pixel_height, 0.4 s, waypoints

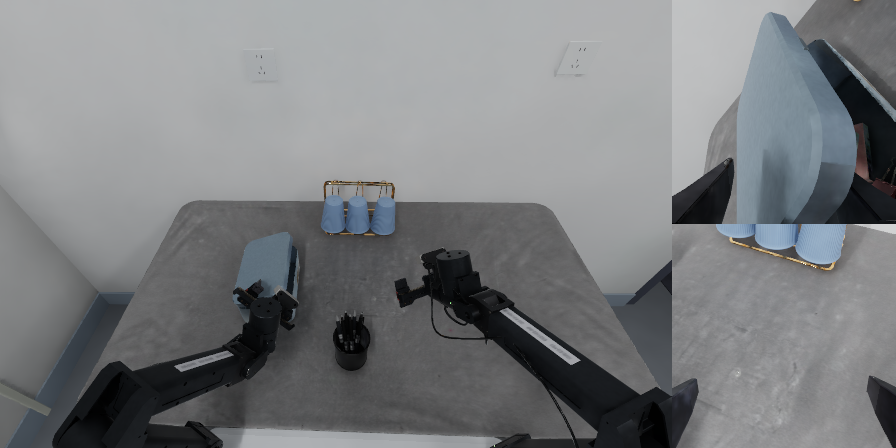R 185 673 483, -27 63 73, 94 0 35, 98. L -189 719 485, -13 31 94, 64 75 -16, 53. Camera 854, -1 71 71, 100 2 0

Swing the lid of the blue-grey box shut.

R417278181500500500501 L268292128503499519501
